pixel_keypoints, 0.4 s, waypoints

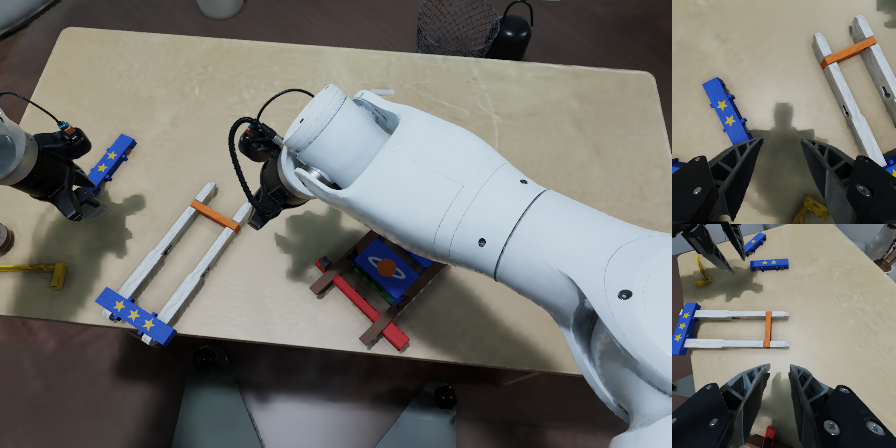R -98 -39 701, -44 14 89, 51 -78 37, 21. L -379 -41 768, 21 27 94, 58 74 -34, 44. Camera 745, 0 -41 -91

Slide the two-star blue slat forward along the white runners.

R463433500424478499442442501 L202355544271408550236385536
